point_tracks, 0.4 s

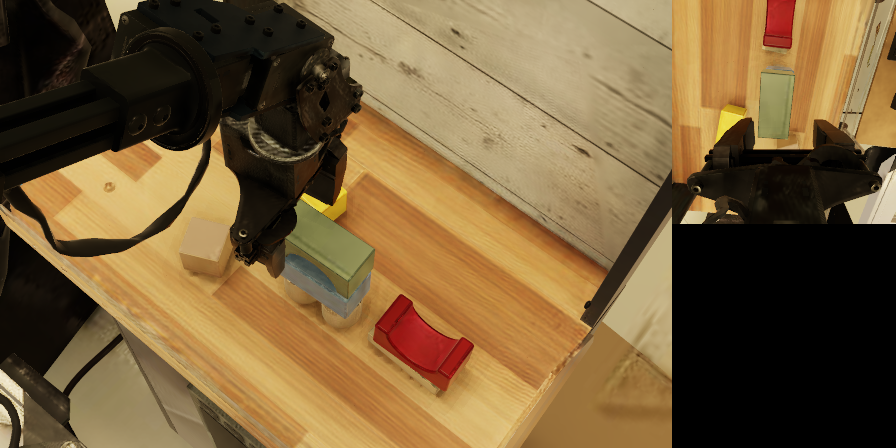R -27 -3 573, -2 49 87, -52 74 -43, 51. Camera 615, 0 -46 -89
0: (288.3, 100.9, 0.468)
1: (323.2, 178.1, 0.588)
2: (260.1, 263.8, 0.558)

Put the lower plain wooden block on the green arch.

0: (205.1, 85.6, 0.488)
1: (248.5, 158.6, 0.609)
2: (200.9, 249.5, 0.576)
